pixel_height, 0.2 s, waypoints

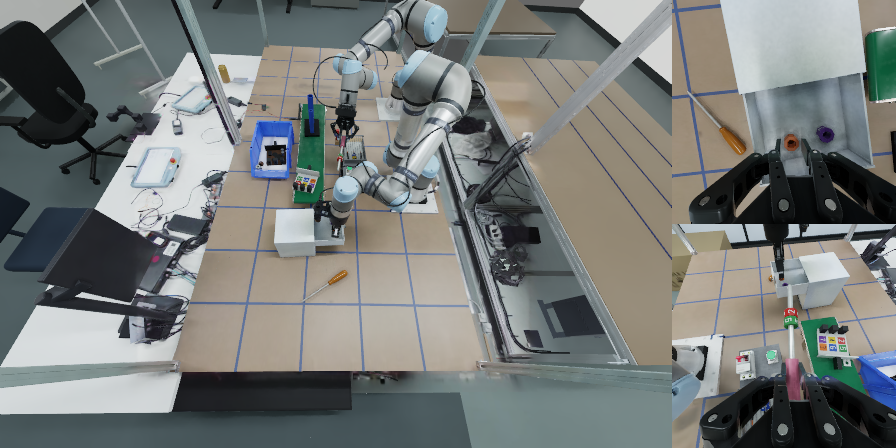R 66 767 858, -7 87 -50, -99 0 14, 21. L 34 888 459, -8 100 1, 11 0 99, 35. Camera 1032, 4 87 49, 100 -5 0

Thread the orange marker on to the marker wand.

R343144265500500500480 L335232138500500501501
